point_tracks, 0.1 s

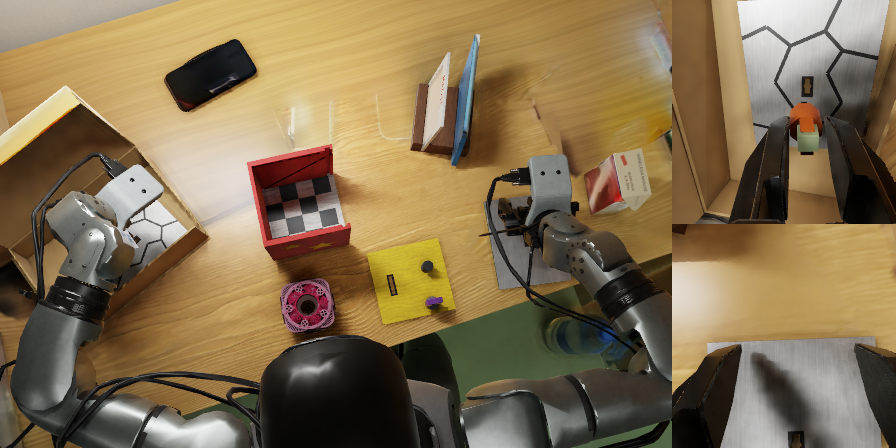R 275 -34 940, -4 -38 93, 100 -8 1, 61. L -293 14 877, -5 10 99, 72 70 -3, 17. Camera 942, 0 -19 -98
0: (554.6, 232.8, 0.829)
1: (497.9, 202.8, 0.940)
2: (553.6, 198.3, 0.940)
10: (90.0, 226.0, 0.758)
11: (128.7, 243.8, 0.877)
12: (109.3, 224.6, 0.878)

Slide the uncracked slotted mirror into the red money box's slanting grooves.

0: (555.4, 224.4, 0.826)
1: (497.1, 195.7, 0.936)
2: (553.2, 189.7, 0.937)
10: (90.2, 226.0, 0.758)
11: (124.3, 239.4, 0.877)
12: (113.8, 229.0, 0.878)
